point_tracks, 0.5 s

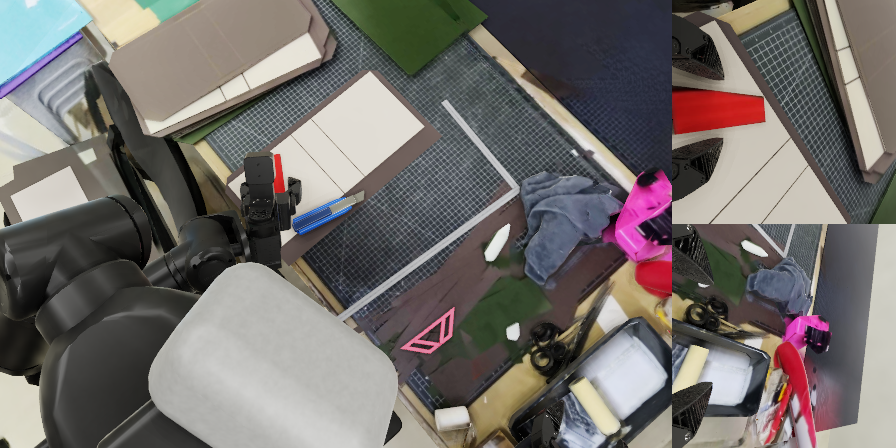R 377 285 777, 47 -52 72, 82 55 -14, 92. L -127 -87 1060, -4 -48 88, 100 -5 2, 58. Camera 1024, 0 -24 -97
0: (580.6, 488.2, 0.690)
1: (557.6, 394.4, 0.785)
2: (625.6, 440.0, 0.769)
10: (268.7, 207.8, 0.954)
11: (292.6, 180.2, 1.060)
12: (253.7, 181.9, 1.059)

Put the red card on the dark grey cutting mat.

10: (269.6, 207.7, 0.957)
11: (278.7, 181.0, 1.062)
12: (268.8, 181.4, 1.062)
